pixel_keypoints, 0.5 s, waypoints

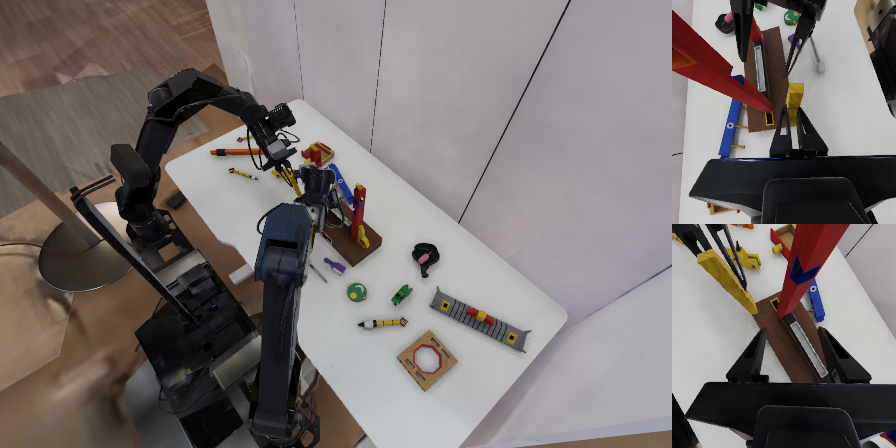R -45 -74 990, 1 -25 97, 97 -23 -7, 69. L -123 -119 1014, 51 84 19, -83 54 -16, 12. Camera 900, 0 -57 -82

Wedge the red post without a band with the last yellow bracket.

R480474499466466499500454499 L449378522467436529473431530
